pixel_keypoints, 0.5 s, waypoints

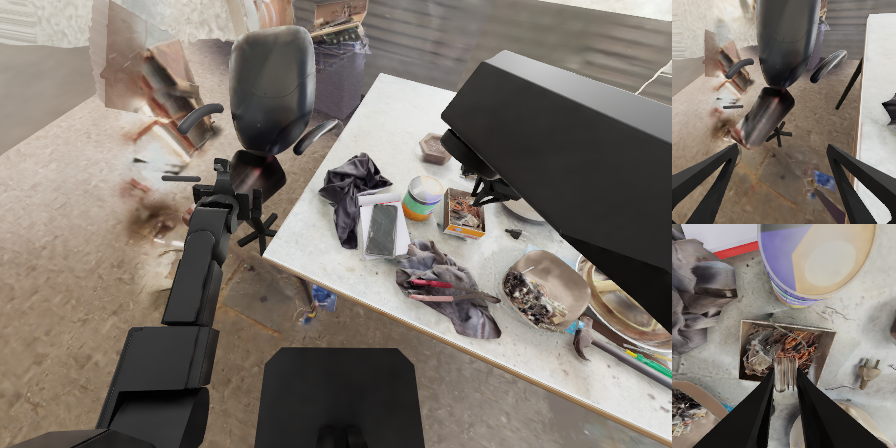R 357 -63 640, -23 48 85, 10 -86 51, 24. L -252 -81 635, -10 -47 88, 99 6 14, 99. Base. Camera 615, 1 -50 -86

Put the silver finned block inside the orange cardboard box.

R670418530633468536632459517 L386482500 B500500500
